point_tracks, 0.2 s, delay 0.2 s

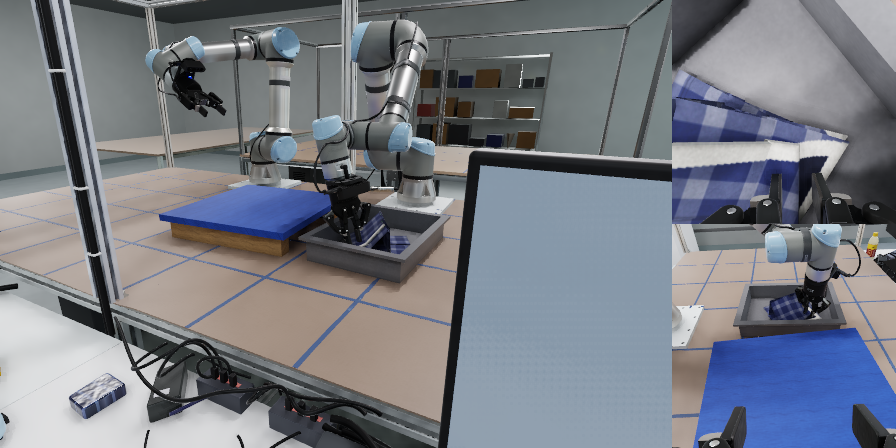R -400 -367 1276, 73 66 -19, -49 29 -82, 78. L 48 41 1043, 23 94 25, -90 30 -32, 26. Camera 411, 0 -95 -31
0: (191.8, 92.1, 1.300)
1: (226.2, 112.7, 1.317)
2: (204.1, 114.4, 1.236)
10: (343.8, 196.8, 1.012)
11: (346.2, 241.9, 1.036)
12: (361.0, 236.5, 1.050)

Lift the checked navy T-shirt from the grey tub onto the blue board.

0: (191.2, 92.2, 1.300)
1: (225.9, 112.3, 1.318)
2: (204.4, 113.5, 1.236)
10: (344.3, 199.0, 1.014)
11: (347.0, 243.8, 1.038)
12: (361.1, 238.7, 1.052)
